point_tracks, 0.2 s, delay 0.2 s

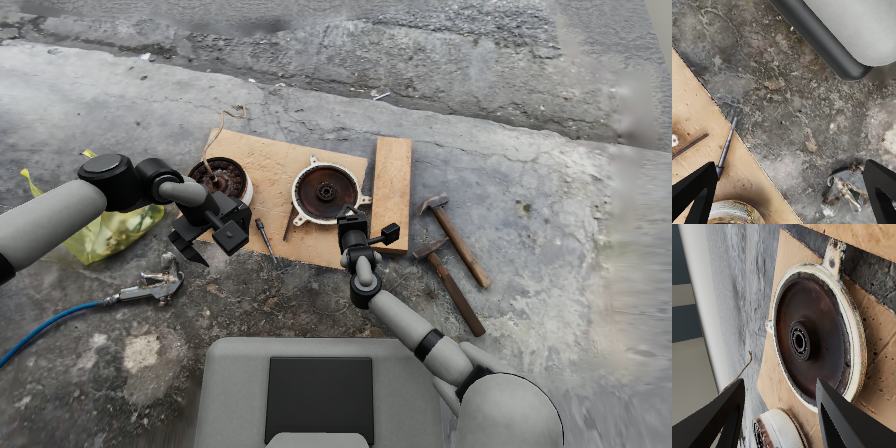R 30 -23 907, -12 -65 75, 6 75 66, 45. L -210 42 682, 17 66 73, -70 61 -38, 89. Camera 951, 1 -36 -93
0: (355.9, 247.9, 0.816)
1: (347.5, 204.5, 0.885)
2: (348.4, 224.4, 0.928)
10: (196.0, 201.9, 0.594)
11: (201.0, 265.0, 0.662)
12: (247.7, 228.9, 0.703)

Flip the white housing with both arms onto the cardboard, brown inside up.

done
